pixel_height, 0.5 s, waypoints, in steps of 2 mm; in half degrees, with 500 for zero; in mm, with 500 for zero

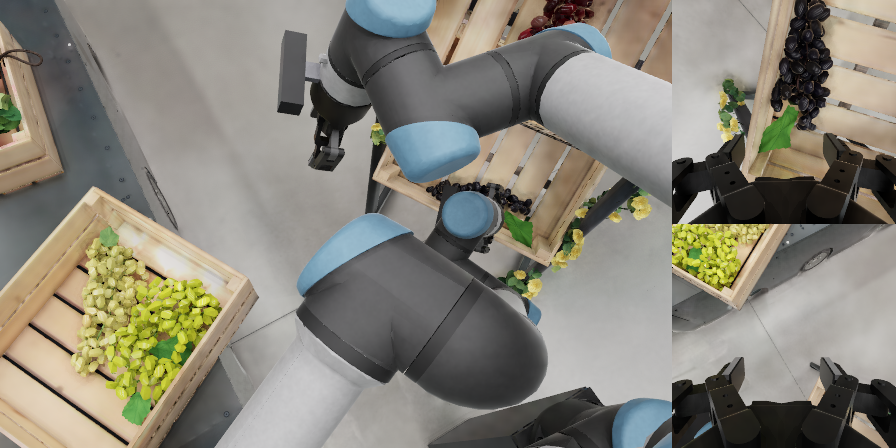R -25 630 408, -27 96 11, 2 -11 99, 68. L 327 1011 451, 42 84 34, 21 -45 87, 70. Camera 1566, 0 92 40, 100 0 0

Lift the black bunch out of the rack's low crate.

R318137468 L518204269491478505500
